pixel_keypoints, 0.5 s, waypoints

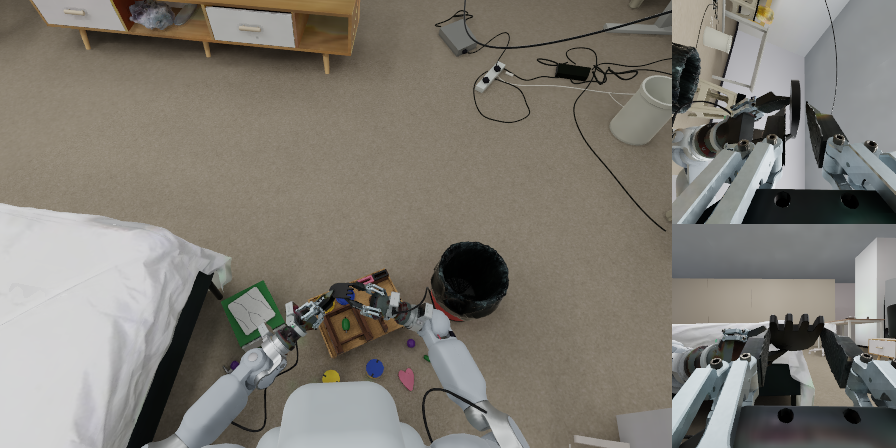R 34 193 1136, -89 -39 -24, 22 -83 51, 46. L -9 202 1144, 73 -68 10, -42 -55 -72, 20. Camera 1562, -1 -50 -87

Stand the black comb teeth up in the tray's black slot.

R548622500511606510512596490 L461655498489606495496616501
